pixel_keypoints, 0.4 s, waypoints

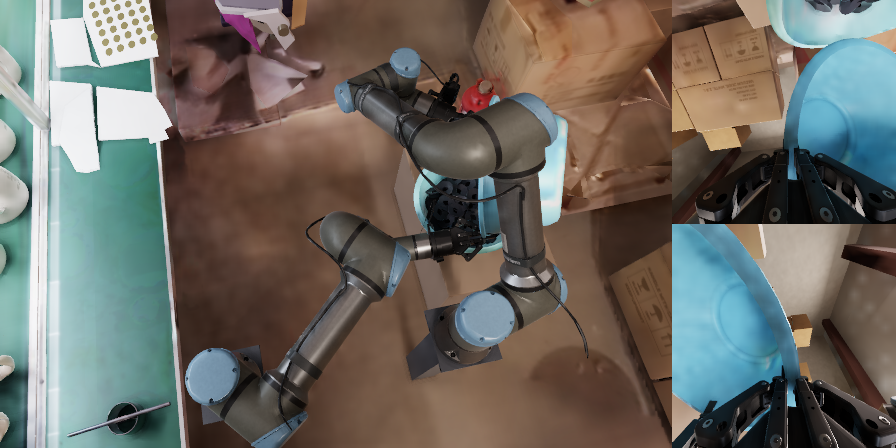R 403 -221 1283, 88 43 -19, -6 -30 -95, 9. L 443 31 1427, 98 -18 -6, -16 -96 23, 9. Camera 2011, 0 -38 -92

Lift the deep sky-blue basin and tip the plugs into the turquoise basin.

R603323466644358478646354484 L591508478630495489632505491
